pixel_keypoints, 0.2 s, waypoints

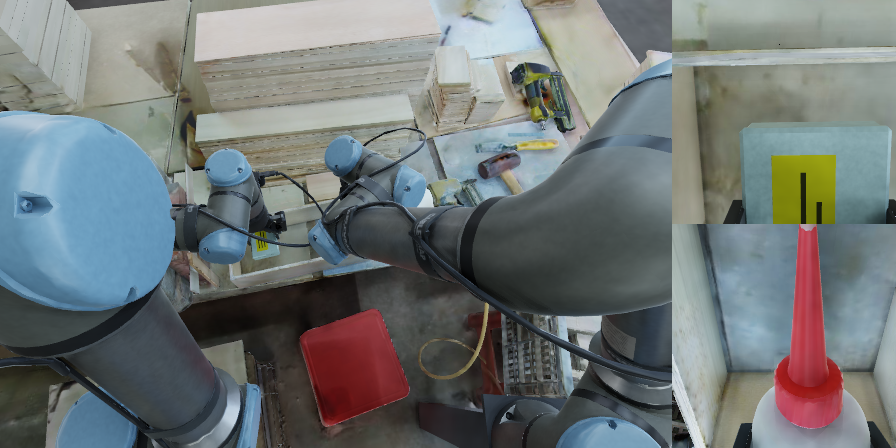R 174 -48 907, 51 26 82, -22 -88 42, 54. L -184 36 895, 3 42 91, 98 -21 6, 67. Camera 938, -3 -43 -90

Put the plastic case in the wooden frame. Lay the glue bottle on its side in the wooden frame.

R548457531567488537564472518 L419498532439524526421529529
